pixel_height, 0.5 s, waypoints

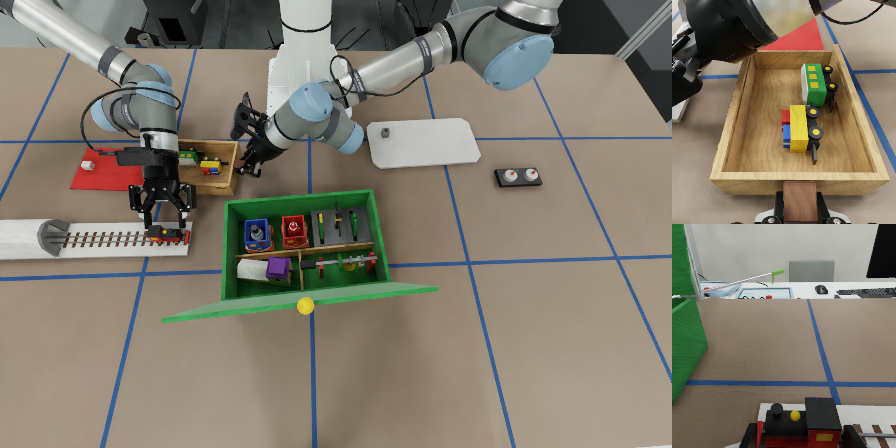R -374 662 287, 4 50 -86, -100 0 -5, 75. L -219 670 471, -64 76 1, 2 0 100, 27. Camera 707, 4 91 42, 100 -5 0

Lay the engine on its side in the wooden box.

R165230042500500500501 L243167036500500500473
